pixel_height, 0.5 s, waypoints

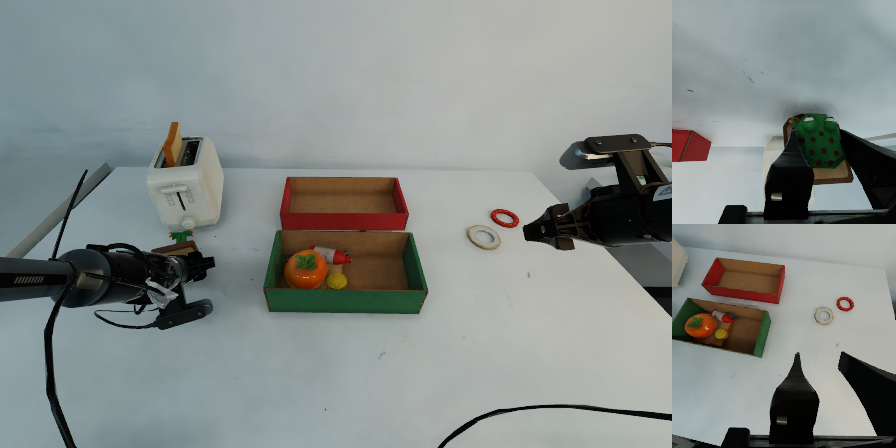R 307 270 288, -11 78 62, 98 0 18, 49. L -307 467 357, -29 73 62, -92 -4 -38, 52. Camera 512, 1 68 73, 100 -2 0

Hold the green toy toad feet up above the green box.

R550229242500500500499 L171257100500501499459
